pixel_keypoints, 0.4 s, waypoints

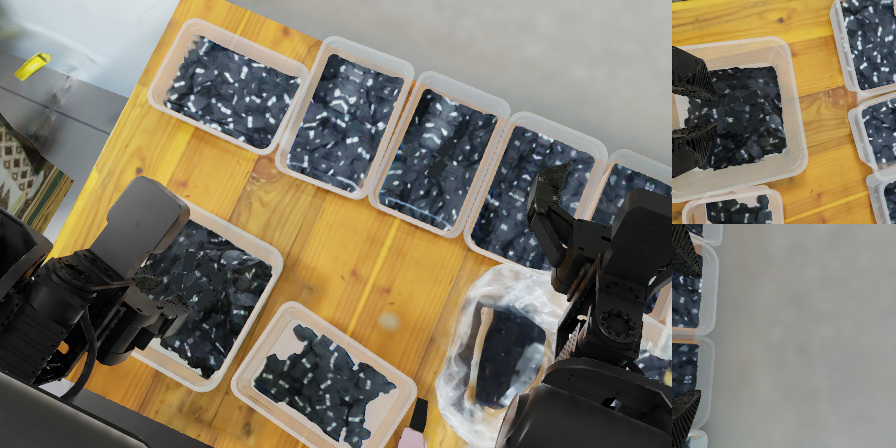R 286 -53 856, 30 -66 69, 94 33 -10, 95. L -177 71 851, 16 -2 99, 78 61 -12, 21. Camera 960, 0 -19 -98

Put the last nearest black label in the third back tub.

L246652507317649505284608506
